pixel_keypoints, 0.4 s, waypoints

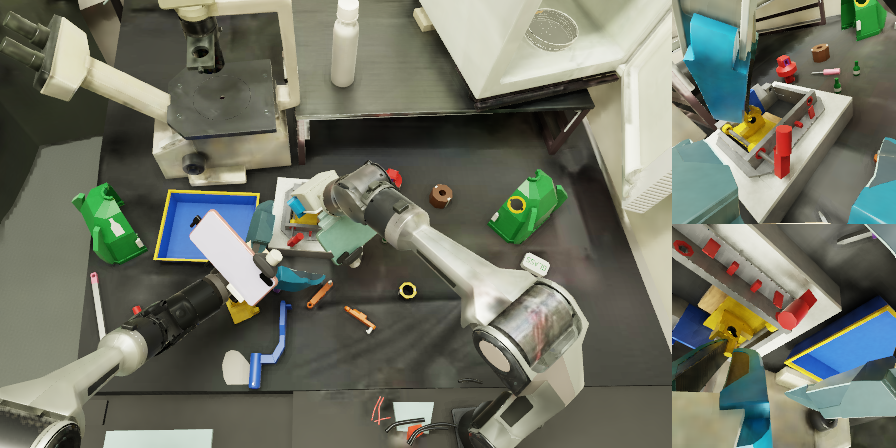R -63 -47 873, -35 5 94, -75 59 -31, 6. L -70 26 837, 66 -44 62, 58 81 -4, 11. Camera 846, 5 -45 -89

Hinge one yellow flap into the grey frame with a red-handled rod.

R487453500471459499463468501 L413560507466519506460506506
